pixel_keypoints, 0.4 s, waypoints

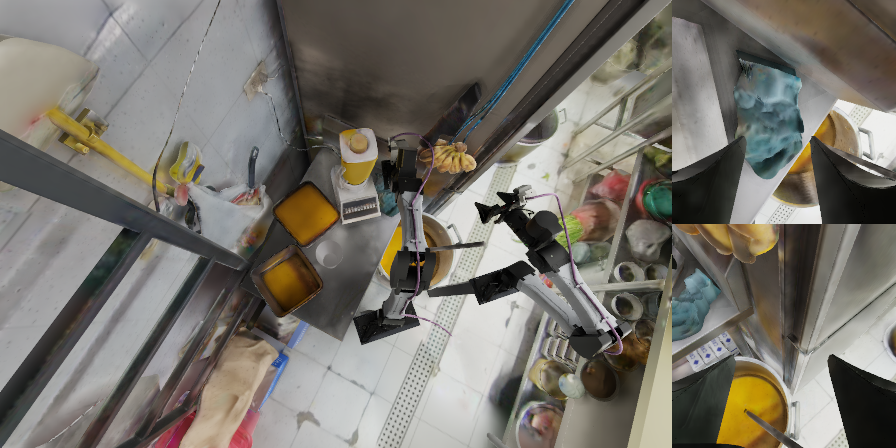R 506 -82 997, -40 -78 48, 91 -40 10, 83. L 219 -164 1092, 3 -38 92, 99 -14 -10, 57. Camera 1156, -1 -26 -96

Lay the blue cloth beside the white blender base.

R676506500637473499666453500 L565463481573447482549450484
